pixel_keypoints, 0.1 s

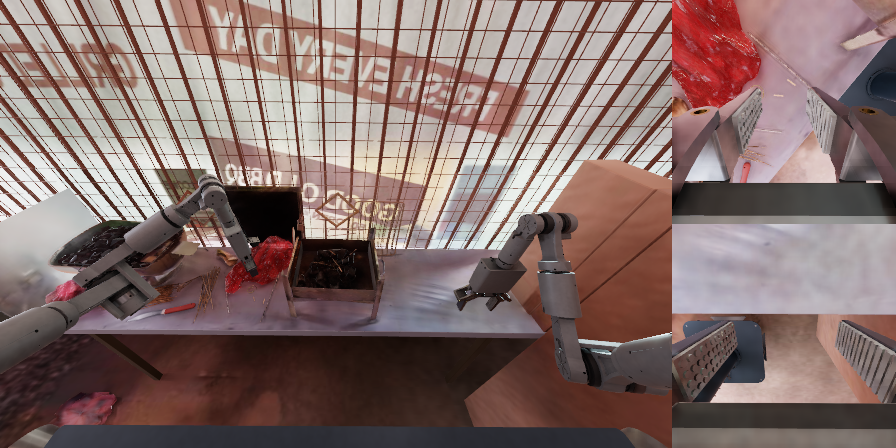R 424 258 672, 0 79 61, 100 0 -1, 81. L -283 148 734, 6 75 66, 55 53 -65, 39. Base. Camera 747, 0 -79 -61

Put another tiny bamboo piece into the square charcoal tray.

R653588500 L404544546417589535412569543 B500500500
